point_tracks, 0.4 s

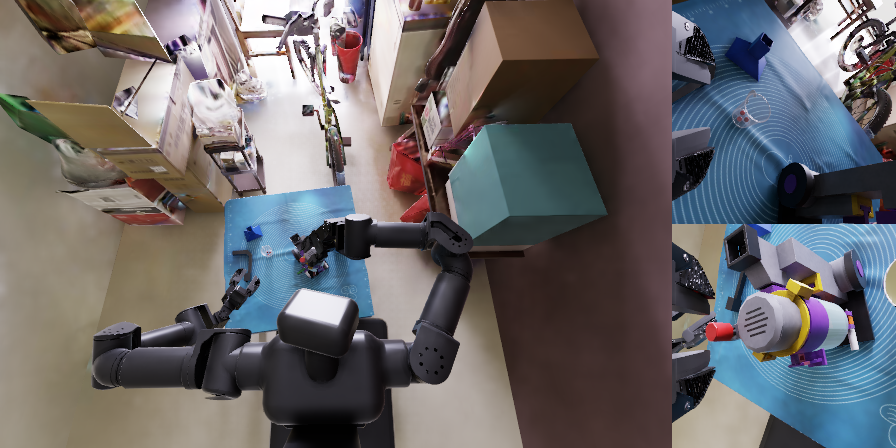R -107 121 1059, -46 47 75, 38 87 -31, 32. L -370 218 1208, 20 -53 82, 81 57 17, 39. Camera 1341, -1 -35 -94
0: (321.1, 242.8, 0.968)
1: (305.2, 249.8, 1.067)
2: (310.0, 262.3, 1.051)
10: (236.3, 295.3, 1.109)
11: (255.9, 278.4, 1.213)
12: (244.1, 271.0, 1.203)

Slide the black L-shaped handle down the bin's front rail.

0: (321.1, 242.8, 0.968)
1: (305.1, 249.6, 1.067)
2: (310.0, 262.5, 1.050)
10: (236.3, 294.7, 1.140)
11: (253.4, 277.7, 1.247)
12: (240.5, 273.7, 1.242)
